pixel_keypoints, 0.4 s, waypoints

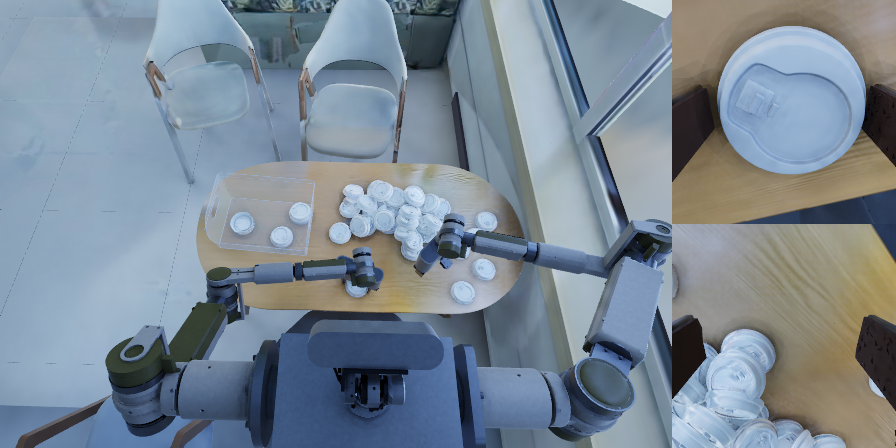R 292 122 1185, 2 43 90, -72 63 -28, 84. L 70 206 1289, 0 43 90, 93 32 -15, 84. Camera 1268, -1 -43 -90

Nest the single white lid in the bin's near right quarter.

R601537500 L522574500529595503512585497
